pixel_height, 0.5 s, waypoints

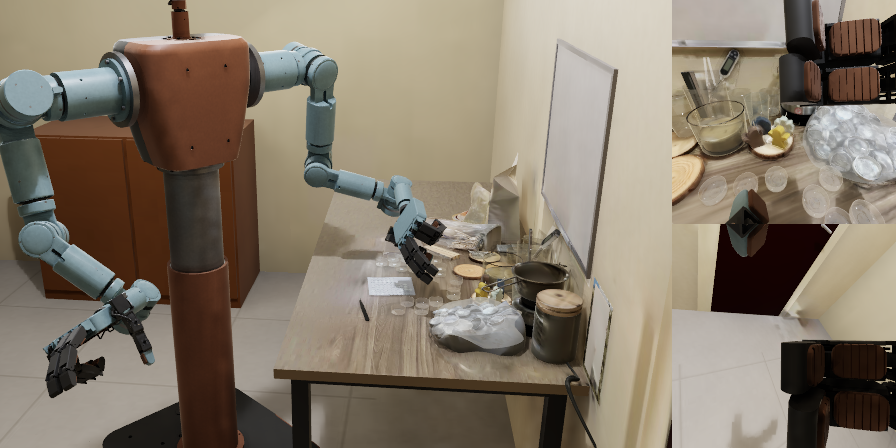R -376 662 1060, 63 70 -34, 56 -11 82, 145, tips -79 -43 124, -125 -204 92, -101 -217 86, -14 -82 62, 5 -92 53. L 257 720 1710, 82 56 8, 18 -12 -98, 146, tips -81 47 121, -118 210 87, -92 222 82, -12 82 61, 8 91 53. Base. Head 49 46. Camera 840, 0 34 94, 100 0 0

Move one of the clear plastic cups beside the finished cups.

R117375177500500500501i500500500 L447251093474419535501t500500500i500500500m500500500r500500500l500500500 B500500501 E499500
